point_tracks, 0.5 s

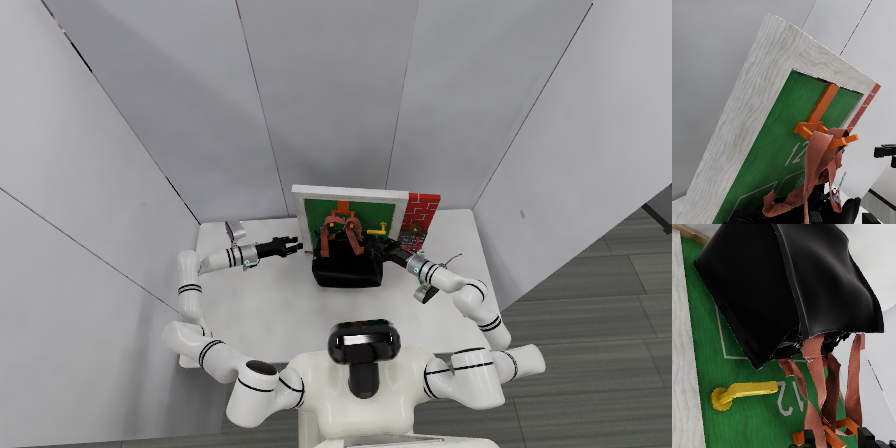R 130 64 1146, -67 -37 64, -73 45 -51, 39. L -129 62 1169, 88 -19 43, 47 43 -77, 36. Camera 1371, -2 -49 -87
0: (408.0, 261.0, 1.069)
1: (383.9, 240.0, 1.161)
2: (371.1, 249.0, 1.131)
10: (259.1, 251.6, 1.118)
11: (299.0, 247.6, 1.148)
12: (292.3, 239.3, 1.191)

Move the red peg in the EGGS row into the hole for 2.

0: (412.3, 264.4, 1.059)
1: (387.8, 242.8, 1.152)
2: (374.7, 252.2, 1.122)
10: (257.8, 252.3, 1.116)
11: (297.7, 248.3, 1.146)
12: (291.1, 240.0, 1.190)
